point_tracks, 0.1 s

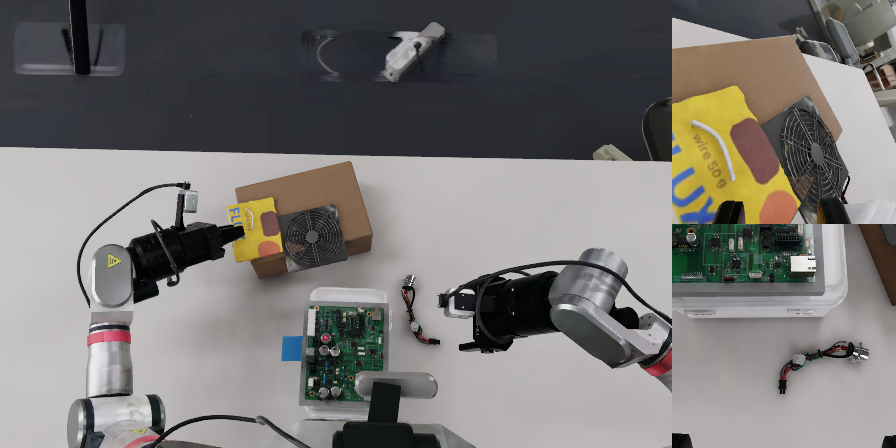R 225 158 1003, -49 26 83, 6 -94 33, 88. L -202 17 1161, 80 -28 53, 57 5 -82, 33. Camera 1261, -1 -36 -93
0: (521.8, 307.5, 0.903)
1: (469.1, 349.6, 0.985)
2: (468.4, 286.3, 1.020)
10: (175.5, 251.5, 1.097)
11: (238.9, 233.5, 1.139)
12: (227.4, 231.8, 1.182)

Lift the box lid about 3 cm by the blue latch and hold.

10: (170.4, 256.2, 1.104)
11: (233.1, 235.9, 1.144)
12: (223.0, 235.4, 1.187)
